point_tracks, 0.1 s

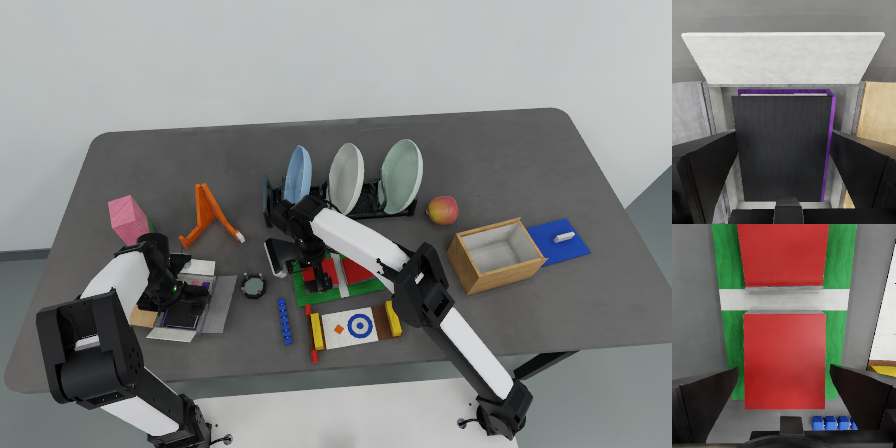R -50 114 928, 1 55 83, 22 81 -54, 85. L -351 198 898, 1 56 83, -99 -8 7, 72. Camera 878, -1 -55 -83
0: (312.0, 246.4, 0.828)
1: (311.1, 253.0, 0.956)
2: (319.4, 291.9, 0.900)
10: (163.8, 288.0, 0.798)
11: (164.1, 308.3, 0.901)
12: (202.7, 312.1, 0.895)

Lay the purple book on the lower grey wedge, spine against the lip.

0: (312.2, 245.2, 0.823)
1: (311.5, 251.9, 0.952)
2: (320.0, 291.3, 0.894)
10: (163.2, 287.3, 0.795)
11: (166.6, 308.1, 0.897)
12: (199.2, 311.3, 0.892)
